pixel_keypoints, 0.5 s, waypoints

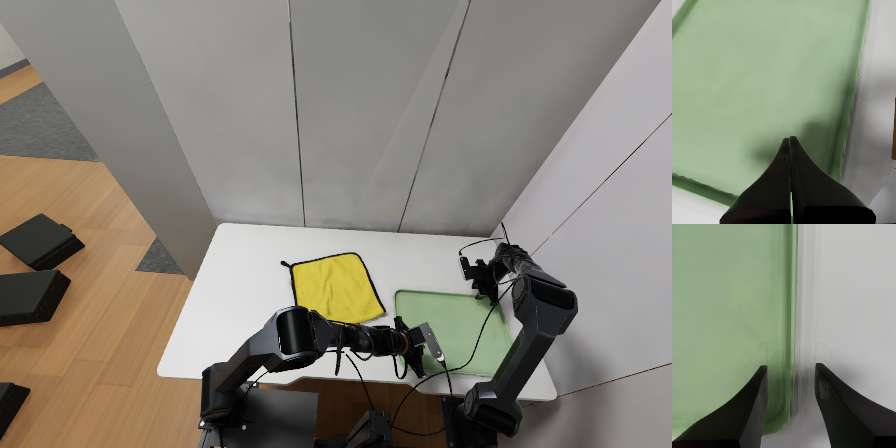R 492 236 968, -4 66 75, 4 -74 67, 36. L 248 361 818, 63 37 68, 26 73 -63, 0. Camera 908, 3 -66 -75

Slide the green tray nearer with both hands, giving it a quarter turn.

R663562456649604460644577466 L560675455584685453581675454
